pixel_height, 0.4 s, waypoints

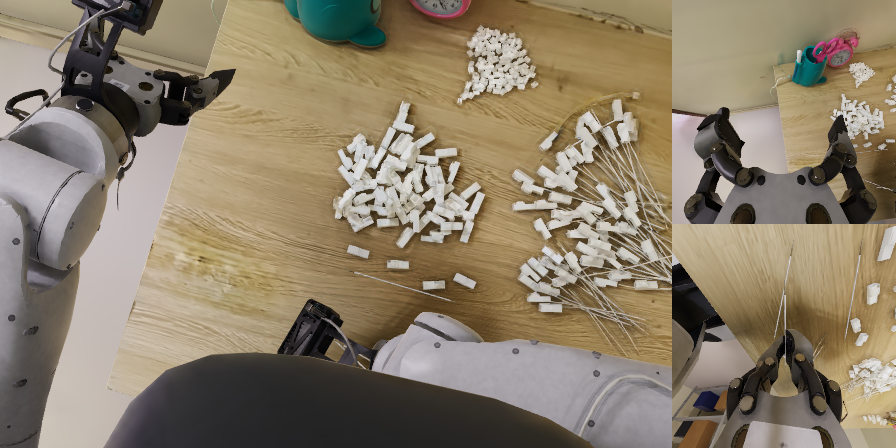R 58 992 11, -9 99 5, 49 1 87, 0. L -162 798 318, 30 59 75, 92 2 -38, 121. Camera 1041, 0 98 18, 100 0 0

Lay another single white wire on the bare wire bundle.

R447381048501482500500
